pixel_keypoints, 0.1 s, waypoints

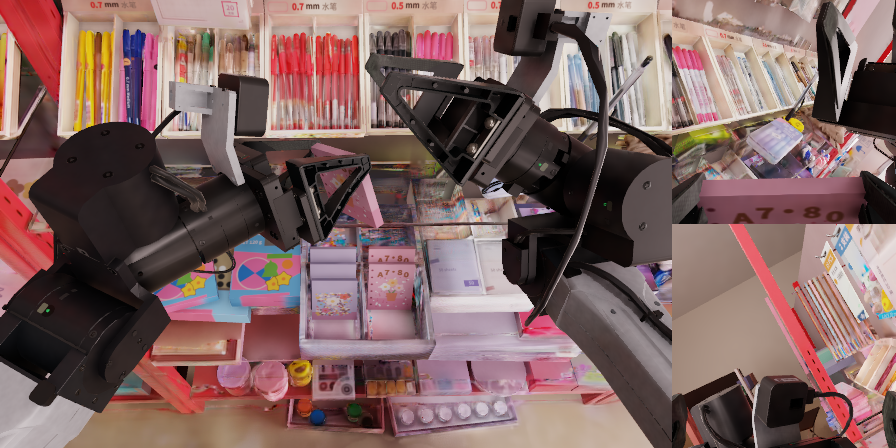R 42 -108 333, -88 -40 -25, -5 -45 89, 97. L -5 -60 409, 79 -47 40, 57 30 -76, 73. Camera 712, 1 -58 -82

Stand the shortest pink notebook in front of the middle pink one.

R692394492572324508553274514 L396539527529449583464421538
